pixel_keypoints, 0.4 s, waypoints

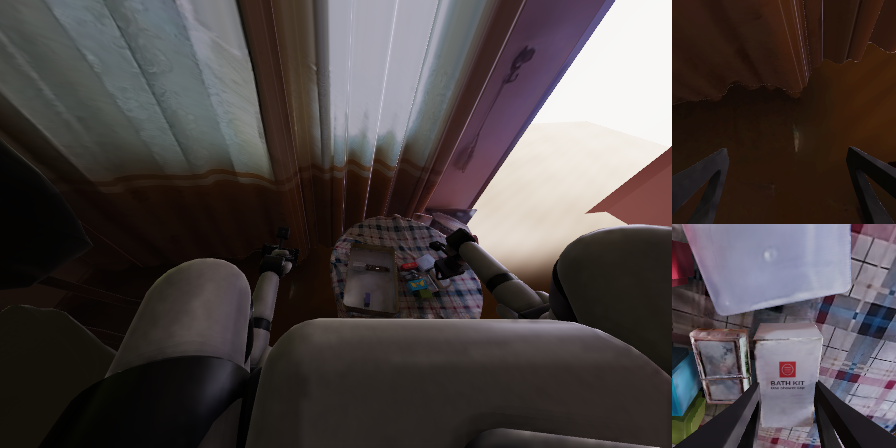R 426 210 753, 0 69 72, 96 -21 20, 37. L -223 117 784, -14 -3 99, 97 18 14, 89. Base. Camera 722, 0 -70 -72

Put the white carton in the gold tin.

R619535446600567449610560454 L442550500461545501432538499 B500500500
